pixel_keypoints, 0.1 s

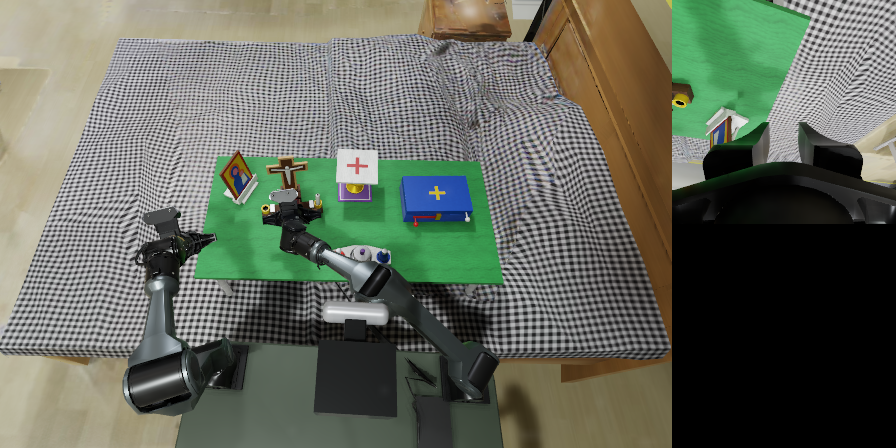R -133 -50 1185, -11 -36 93, -99 11 -7, 12. L -371 48 975, -18 -4 98, -95 26 -16, 26. Camera 1347, 2 -47 -88

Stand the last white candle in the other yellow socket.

R458492481461469482453471482 L348529494351531497372520495
